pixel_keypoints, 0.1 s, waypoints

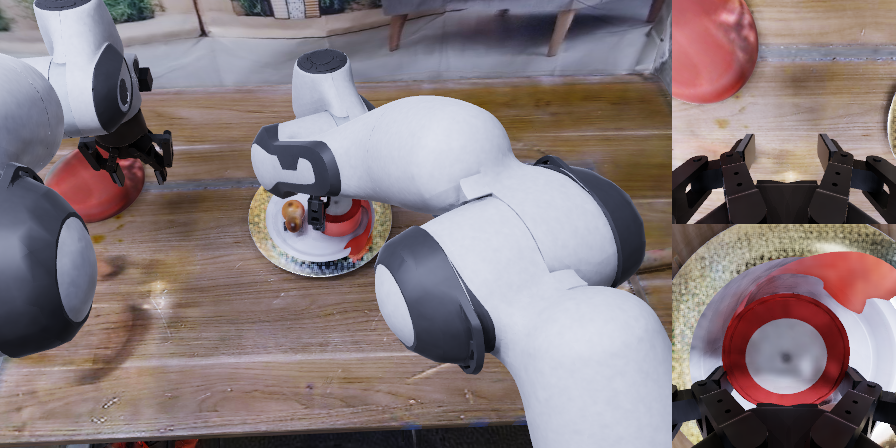R -20 -31 1086, 0 58 81, -21 80 -57, 85. L -317 -77 979, 0 58 82, 100 -5 3, 56. Camera 899, 0 -57 -82

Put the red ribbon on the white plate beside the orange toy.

R484409503492439505479511503 L284350500327427500283430500
